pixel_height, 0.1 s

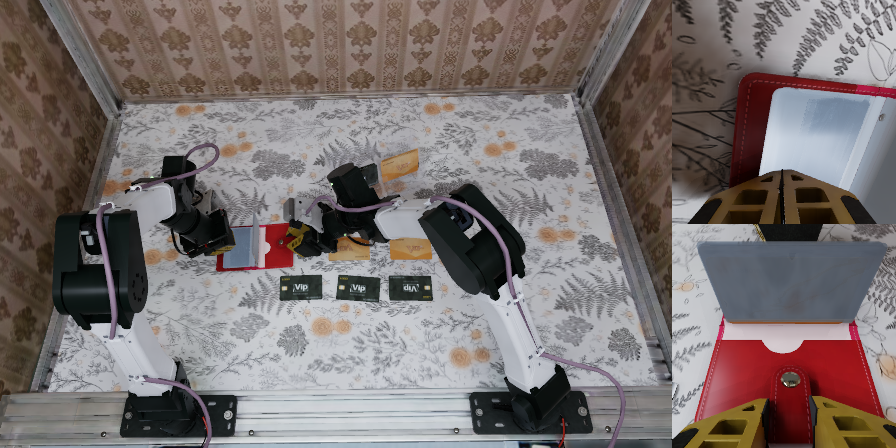R -118 923 502, -87 50 -4, -5 0 100, 21. L -258 929 493, 34 94 10, 90 -35 25, 0. Camera 947, -3 86 50, 100 3 0

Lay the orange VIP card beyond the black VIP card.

R294240023500500500526 L227246016501502497501
